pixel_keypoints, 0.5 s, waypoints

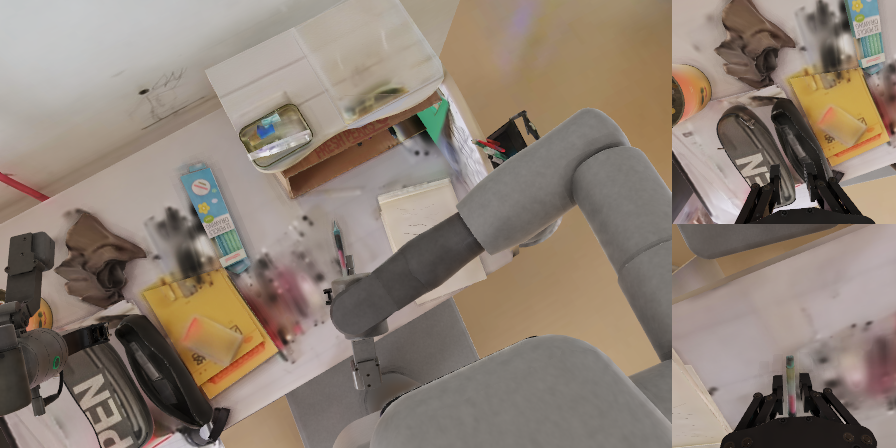R 24 111 1030, -4 3 100, -98 20 -4, 16. L -330 145 813, -3 2 100, 98 -21 4, 23. Camera 1058, 0 -19 -98

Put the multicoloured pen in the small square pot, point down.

R518608515522594514504600514 L216686500272656500237668500
